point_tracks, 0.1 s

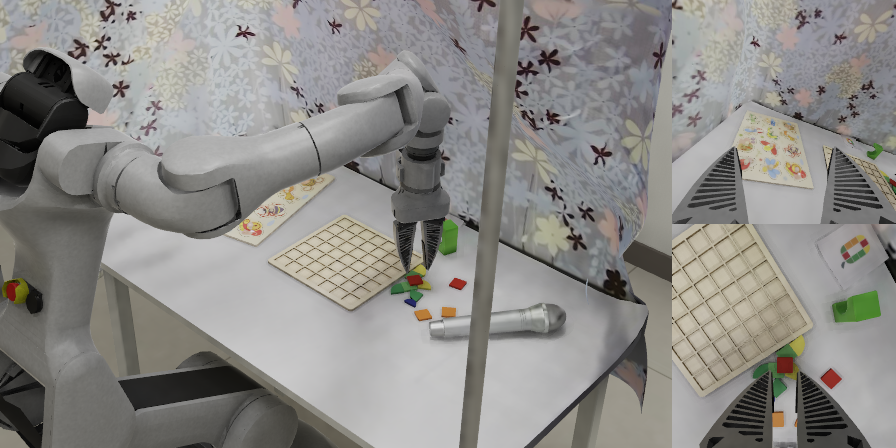R 150 72 1986, 1 82 57, 97 -14 19, 31. L -314 -99 2027, 62 -10 78, 78 5 -62, 119. Camera 1235, 0 -82 -57
0: (418.9, 209.1, 1.918)
1: (403.4, 264.7, 1.981)
2: (429.7, 260.7, 1.991)
10: (121.6, 176.1, 1.934)
11: (196.5, 172.8, 1.984)
12: (146.3, 171.4, 2.071)

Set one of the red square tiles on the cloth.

0: (418.6, 211.2, 1.923)
1: (402.7, 266.5, 1.987)
2: (429.3, 262.5, 1.997)
